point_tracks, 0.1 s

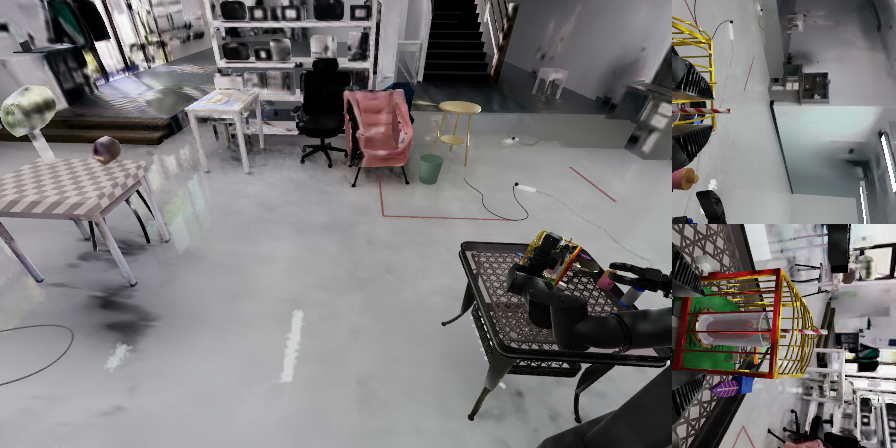R 1104 188 1246, -76 -19 62, 62 -47 63, 60. L 883 85 1215, 81 -33 49, 59 48 -65, 21. Camera 1055, 0 -81 -59
0: (652.1, 279.7, 1.172)
1: (609.8, 276.4, 1.221)
2: (611.2, 265.2, 1.271)
10: (546.8, 257.3, 1.156)
11: (566.9, 248.4, 1.201)
12: (555.7, 242.9, 1.228)

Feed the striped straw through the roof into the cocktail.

0: (652.0, 279.6, 1.172)
1: (609.8, 276.3, 1.221)
2: (611.2, 265.1, 1.271)
10: (546.4, 257.3, 1.151)
11: (566.6, 248.2, 1.196)
12: (555.5, 242.7, 1.223)
